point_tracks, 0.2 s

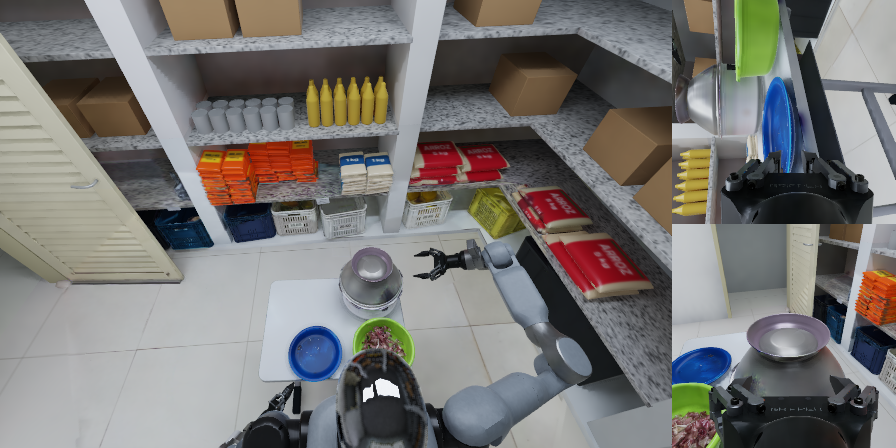R 304 162 1168, -86 17 47, 21 -73 65, 92. L -164 616 1134, 55 -41 73, -11 83 55, 25. Camera 1283, -3 -66 -75
0: (446.0, 262.2, 1.111)
1: (413.4, 277.9, 1.131)
2: (414.6, 254.2, 1.205)
10: (270.1, 414.6, 1.047)
11: (292.4, 389.9, 1.147)
12: (292.7, 383.6, 1.122)

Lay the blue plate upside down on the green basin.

0: (446.0, 262.2, 1.111)
1: (413.5, 277.8, 1.132)
2: (414.6, 254.3, 1.204)
10: (270.0, 414.6, 1.047)
11: (292.2, 389.8, 1.147)
12: (292.6, 383.7, 1.123)
